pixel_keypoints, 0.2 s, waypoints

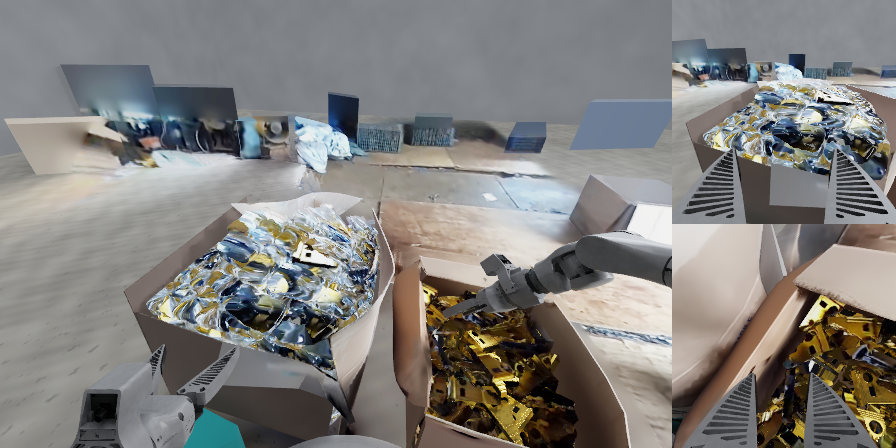R 353 258 789, -39 53 75, 91 8 42, 67. L -244 229 484, -2 -17 99, 100 1 2, 119. Base. Camera 1073, 1 -86 -50

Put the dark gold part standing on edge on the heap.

R654625505608645504633643506 L323776500 B500500500
